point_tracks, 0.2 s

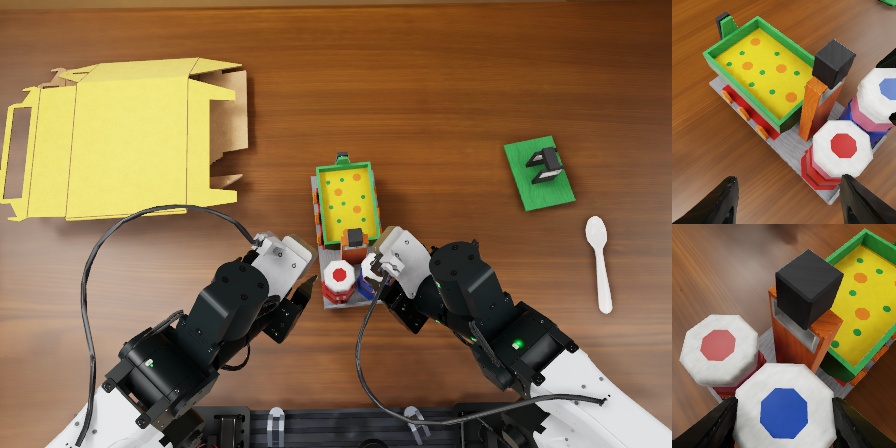R 65 65 798, -59 -26 76, 63 -74 24, 44. L -55 62 758, 47 -38 80, 79 59 -18, 52. Camera 917, 0 -31 -95
0: (445.5, 301.3, 0.707)
1: (368.1, 287.8, 0.790)
2: (396.0, 252.9, 0.806)
10: (240.1, 317.0, 0.663)
11: (315.4, 287.2, 0.752)
12: (273.9, 254.6, 0.765)

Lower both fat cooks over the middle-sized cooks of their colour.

0: (444.0, 301.5, 0.713)
1: (369.7, 286.0, 0.798)
2: (392.5, 257.1, 0.811)
10: (240.0, 316.9, 0.663)
11: (315.1, 287.0, 0.752)
12: (274.1, 254.8, 0.765)
